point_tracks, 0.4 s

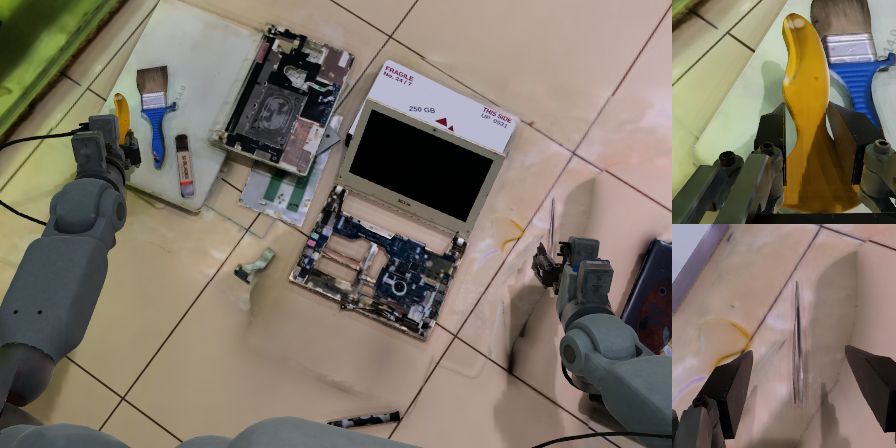R 375 39 1429, 5 -44 89, 100 6 -3, 62. L -371 -157 1477, -6 -47 88, 100 -9 2, 27. Camera 1467, 0 -26 -97
0: (573.8, 283.2, 1.322)
1: (535.2, 245.7, 1.430)
2: (584.5, 248.5, 1.428)
10: (110.2, 161.9, 1.371)
11: (135.6, 132.5, 1.477)
12: (108.6, 134.7, 1.476)

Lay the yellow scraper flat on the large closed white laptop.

0: (572.7, 283.9, 1.329)
1: (536.3, 244.8, 1.438)
2: (584.9, 250.1, 1.435)
10: (111.3, 162.0, 1.384)
11: (129.7, 132.5, 1.490)
12: (111.5, 135.0, 1.489)
